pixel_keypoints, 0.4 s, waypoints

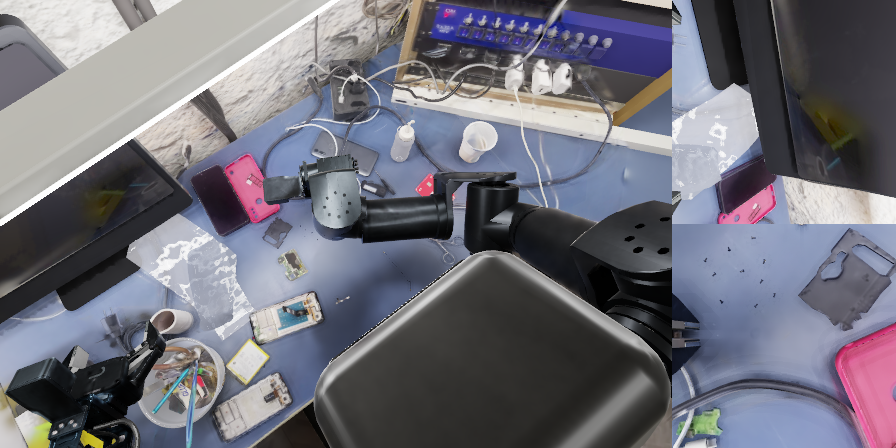R -13 -35 880, 1 28 96, -11 -95 28, 7. L -347 171 608, -25 -60 76, 95 -32 6, 107. Camera 853, 0 -27 -96

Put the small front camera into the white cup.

R502428438502467447501454445
